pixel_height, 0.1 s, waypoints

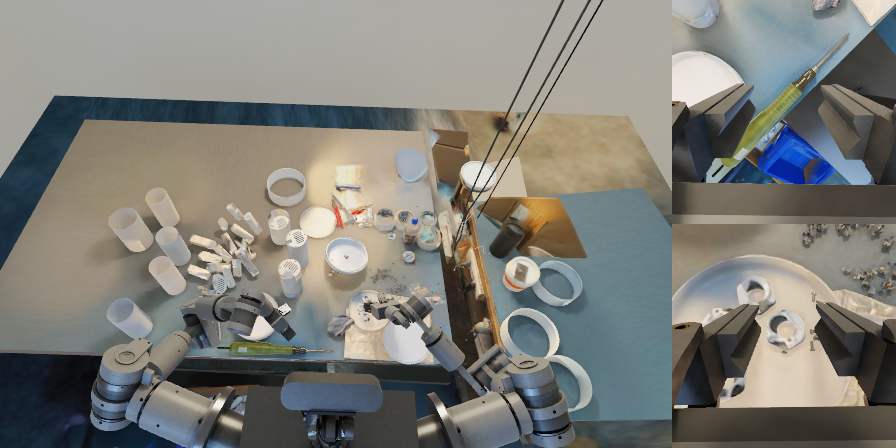R 192 1418 586, -9 86 51, 98 -1 20, 42. L -140 1249 429, 13 98 11, 68 -1 -74, 49. Camera 1463, 2 83 56, 100 -2 0

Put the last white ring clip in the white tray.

R379287085501500501501 L284327214500500500502
